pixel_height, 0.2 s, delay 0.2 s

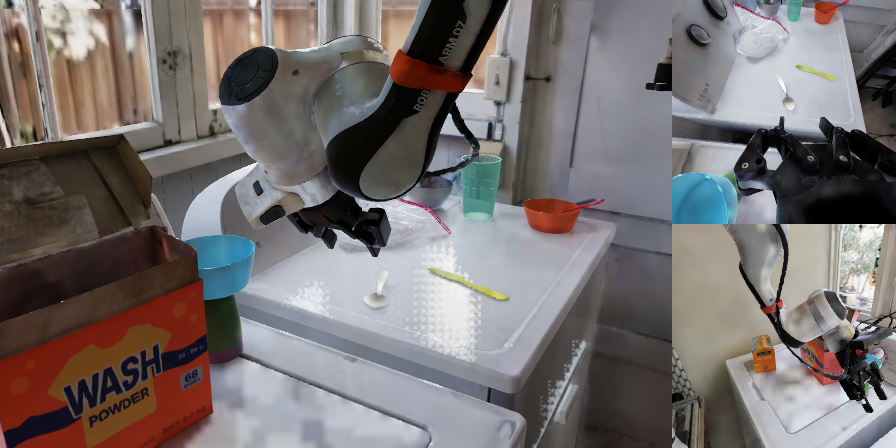R 26 316 777, 32 75 58, 89 -2 -46, 62. Camera 462, 0 34 94, 100 0 0

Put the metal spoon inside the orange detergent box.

R369271096509479500501
